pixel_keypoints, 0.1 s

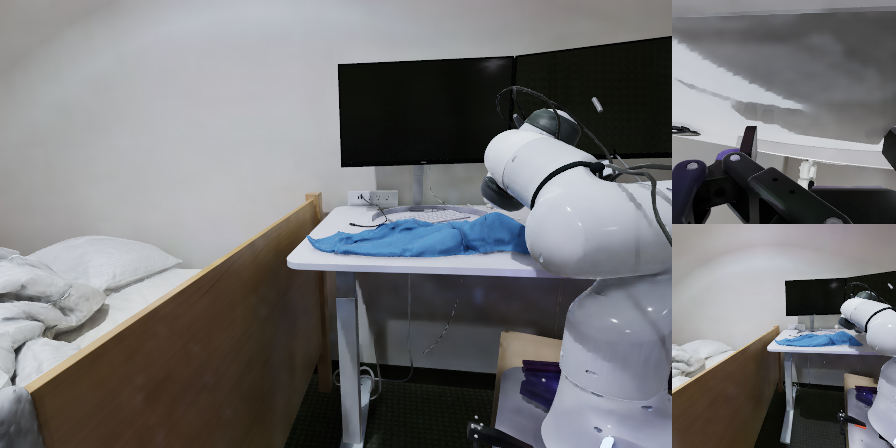R 923 -31 1103, 83 51 23, -21 -9 97, 88. Camera 300, -5 -97 -24

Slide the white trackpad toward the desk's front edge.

R762459498805491493771487495
